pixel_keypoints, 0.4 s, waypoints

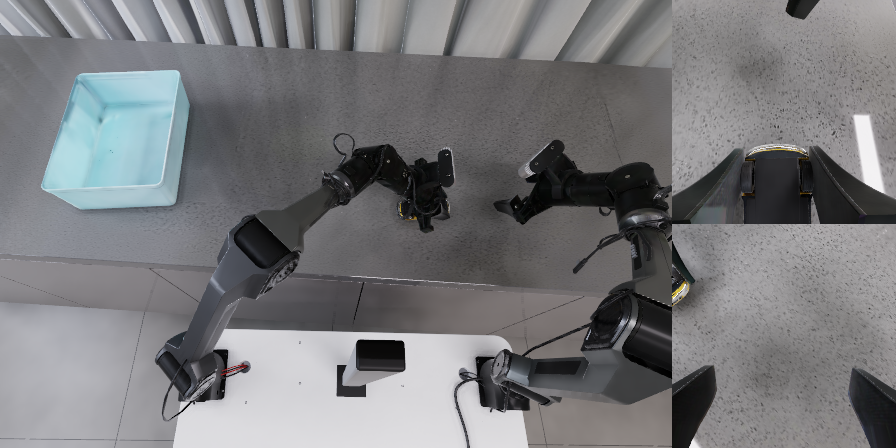R 369 -66 765, -36 -6 93, 74 -63 24, 91. L 223 -41 792, 72 32 62, -2 90 -44, 42. Camera 751, 0 -42 -91

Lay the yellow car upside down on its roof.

R735439496661470484688419493 L574440510608486515605454506
